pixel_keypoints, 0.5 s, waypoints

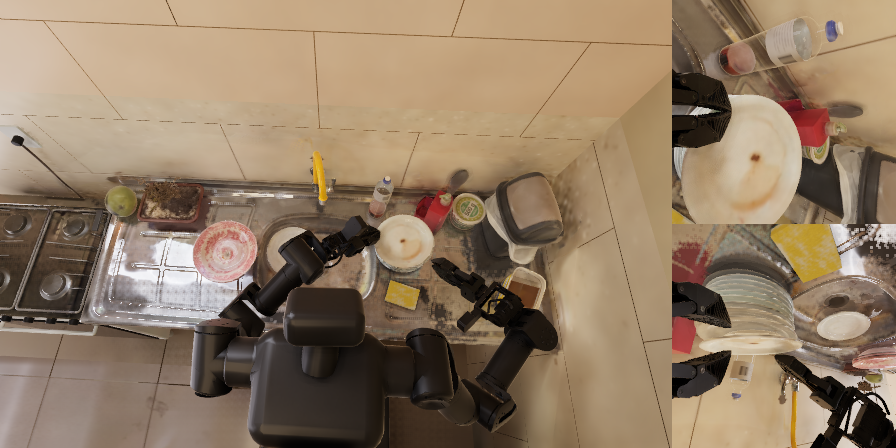R 319 127 1217, -66 -46 59, -26 -60 -76, 29. L 141 31 1293, 70 -19 69, 54 78 -32, 0. Camera 1337, 0 -38 -92

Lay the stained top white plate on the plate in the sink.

R618576520588551516587543522 L518526501542518502539511502
